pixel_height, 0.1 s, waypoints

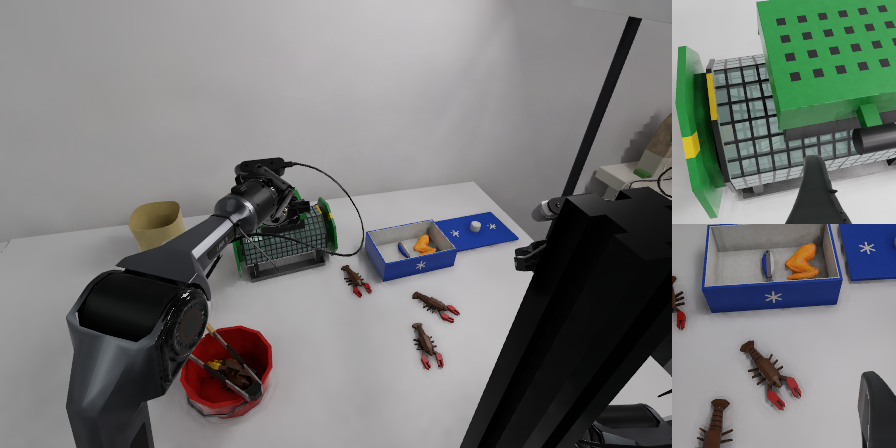R 315 408 461, -19 61 77, 97 0 24, 17. L -126 445 615, -11 71 70, 99 0 16, 47. Camera 650, 0 60 80, 100 0 0

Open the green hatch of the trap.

R528253243499500501501 L280219181500500500499
